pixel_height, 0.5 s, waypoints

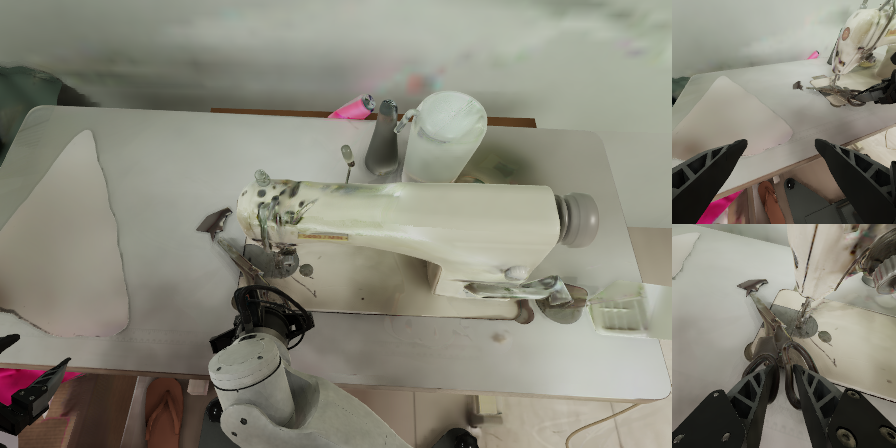R -113 743 262, -10 74 66, 97 -8 24, 24. L -408 658 171, 32 58 75, 92 0 -40, 82. Camera 777, 0 87 50, 100 0 0

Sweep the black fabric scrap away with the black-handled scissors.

R271319031502490502476
